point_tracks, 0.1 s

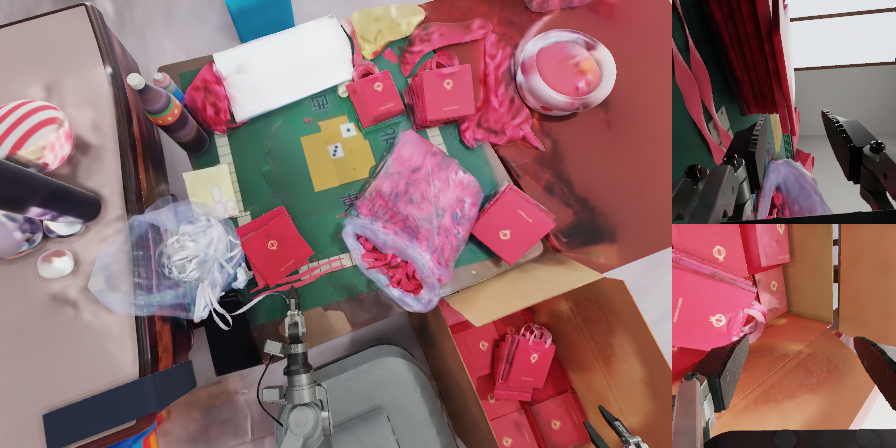R 565 421 654, -12 -58 81, -11 -80 -59, 79. L -106 170 759, -10 -94 33, -2 -33 -95, 40. Camera 859, 0 -20 -98
0: (647.1, 487.3, 0.558)
1: (585.7, 425.7, 0.684)
2: (603.7, 406.7, 0.625)
10: (296.7, 341.4, 0.720)
11: (292.2, 289.5, 0.731)
12: (295.8, 292.2, 0.787)

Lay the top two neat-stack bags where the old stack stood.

0: (647.4, 487.4, 0.557)
1: (585.8, 425.9, 0.684)
2: (604.1, 406.7, 0.625)
10: (295.2, 339.6, 0.733)
11: (290.6, 288.7, 0.744)
12: (294.1, 291.3, 0.800)
